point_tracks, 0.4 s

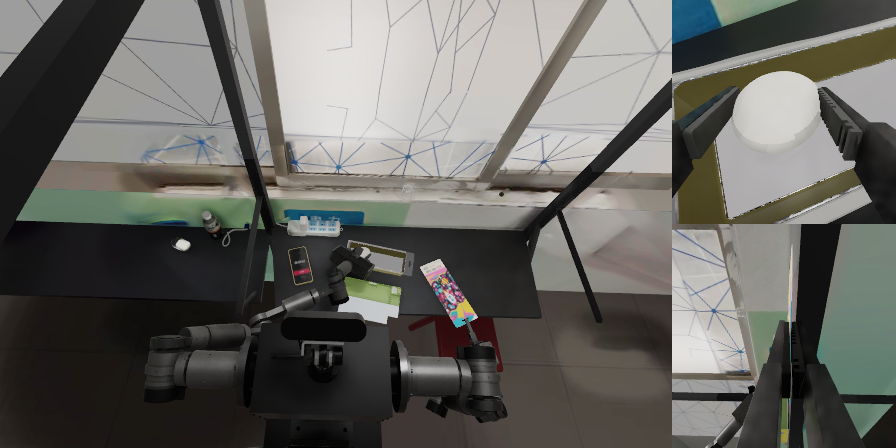R 508 382 1371, -20 -84 51, -2 52 85, 2. L 113 117 1474, 39 -21 90, 84 48 -25, 51. Camera 1361, 3 -52 -85
0: (479.3, 354.0, 1.311)
1: (467.8, 321.5, 1.362)
2: (465.9, 323.1, 1.381)
10: (353.2, 260.9, 1.366)
11: (370.6, 256.4, 1.464)
12: (355.9, 247.9, 1.483)

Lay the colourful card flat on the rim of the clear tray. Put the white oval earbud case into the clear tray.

0: (479.3, 354.0, 1.311)
1: (467.7, 321.5, 1.363)
2: (466.0, 323.0, 1.380)
10: (353.2, 260.4, 1.370)
11: (369.3, 256.2, 1.471)
12: (356.8, 248.9, 1.486)
